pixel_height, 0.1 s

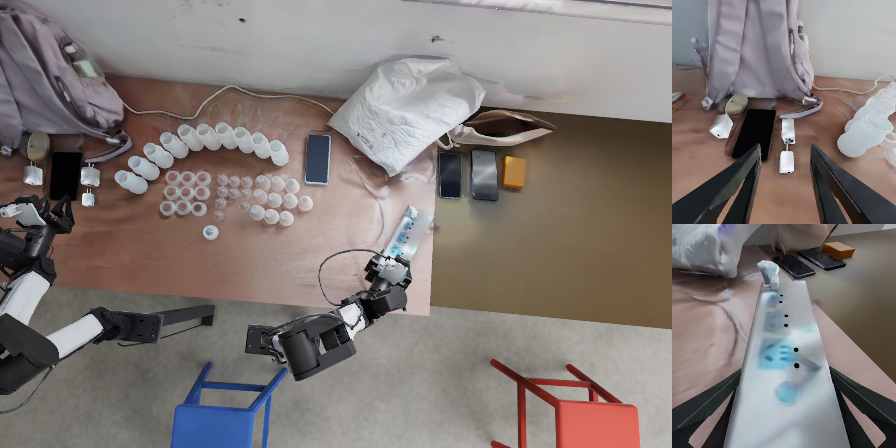R 170 1089 75, 43 52 74, 87 -2 -49, 81. L -753 977 228, -4 38 92, 100 -1 5, 52. Camera 1115, 0 99 17, 100 0 0

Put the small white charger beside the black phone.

R394259020504502501478 L056200138500500500501
